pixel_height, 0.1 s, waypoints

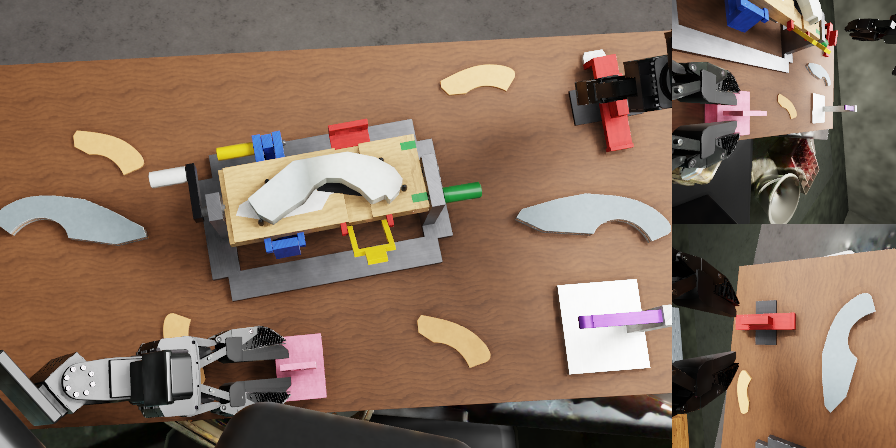R 332 927 355, -6 95 32, -98 0 -18, 48. L -65 963 27, 82 57 9, 10 1 -100, 21. Camera 1266, 0 98 20, 100 0 0

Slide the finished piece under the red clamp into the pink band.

R617086339500500500501 L282368300500500500499
